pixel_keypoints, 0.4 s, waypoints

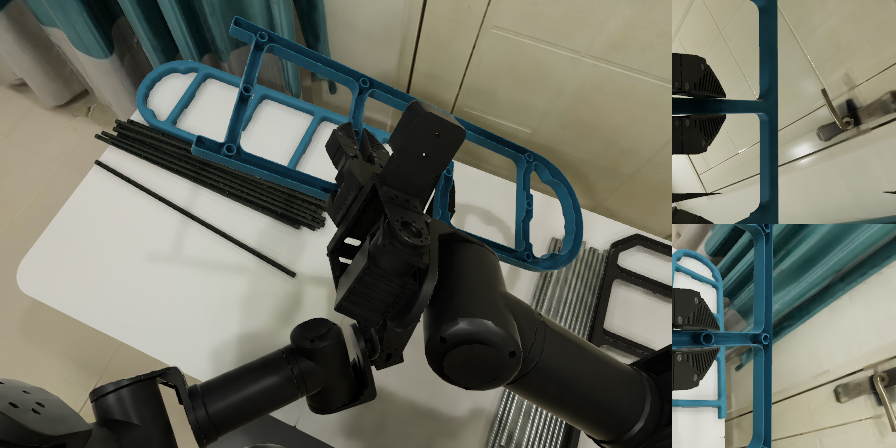R 23 -108 612, -10 -59 80, 89 30 33, 16. L 143 -58 675, 38 -89 -23, -90 -30 -33, 16. Camera 888, 0 -39 -92

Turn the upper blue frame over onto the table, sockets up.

R526453515507376520522384510 L568556502595439505607445496
